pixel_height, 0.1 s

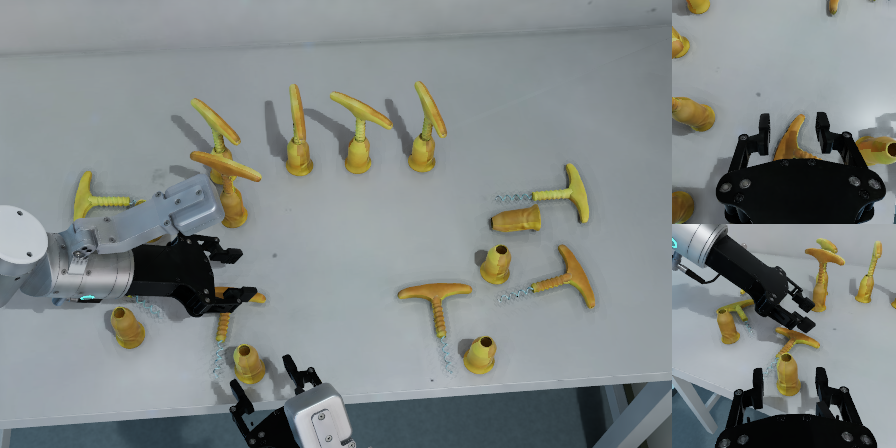R -57 799 308, -47 23 85, 88 0 48, 47. L -99 810 433, 72 63 29, 36 2 -93, 40. Camera 870, 1 85 52, 100 -1 0

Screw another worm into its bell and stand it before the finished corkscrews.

R267383061501500500501 L236276061497512504499
